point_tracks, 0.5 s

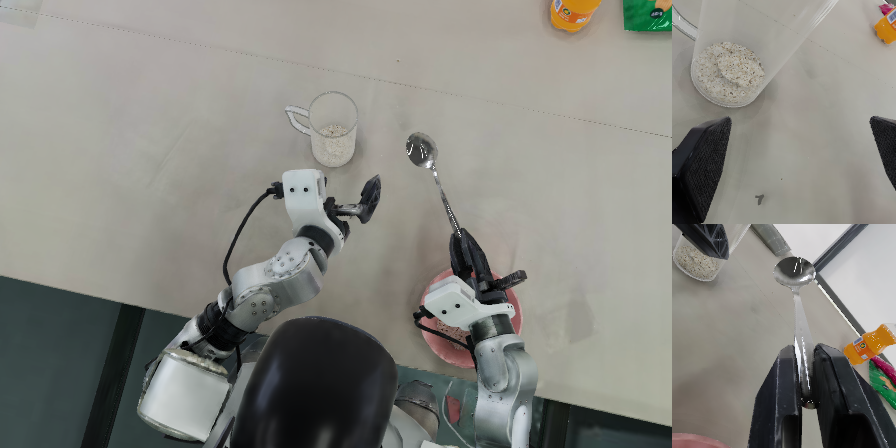R 155 20 959, -25 -90 37, 67 -43 -60, 9. L 18 -55 1030, 39 -67 63, 85 0 -52, 76. Camera 1057, 0 -24 -97
0: (492.9, 331.7, 0.915)
1: (452.7, 244.8, 0.968)
2: (470.5, 235.0, 0.950)
10: (312.5, 244.4, 0.954)
11: (381.4, 181.6, 1.005)
12: (319.0, 183.6, 1.055)

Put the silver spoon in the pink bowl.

0: (586.2, 423.7, 0.848)
1: (515.2, 347.0, 0.924)
2: (528.9, 337.2, 0.922)
10: (308.6, 262.0, 1.008)
11: (362.9, 192.6, 1.063)
12: (291.6, 180.9, 1.074)
